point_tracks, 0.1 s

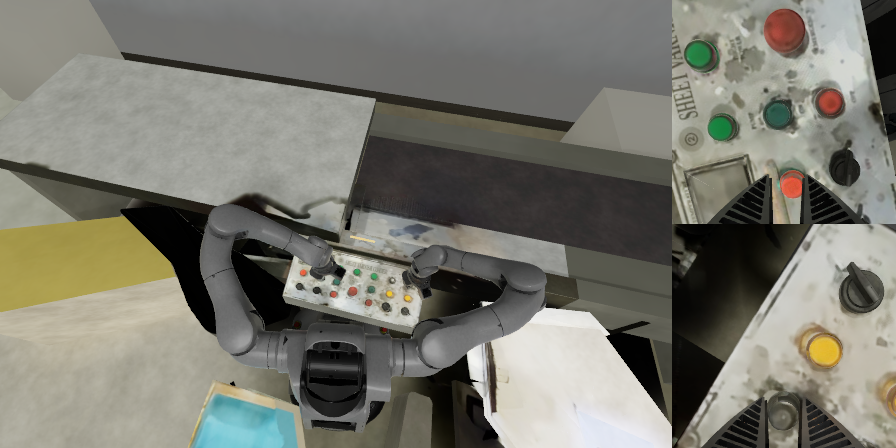R 327 265 1371, 8 39 92, -95 30 -5, 24. L -49 216 1336, 2 37 93, -46 83 -32, 22. Camera 1354, -1 -51 -86
0: (415.2, 278.3, 1.261)
1: (415.8, 283.1, 1.372)
2: (406.2, 286.3, 1.370)
10: (322.8, 268.0, 1.225)
11: (322.2, 279.2, 1.329)
12: (326.8, 270.4, 1.343)

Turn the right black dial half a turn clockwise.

0: (415.3, 277.8, 1.262)
1: (415.7, 283.1, 1.372)
2: (406.3, 285.2, 1.372)
10: (316.1, 270.4, 1.221)
11: (316.1, 281.4, 1.326)
12: (321.2, 272.3, 1.340)
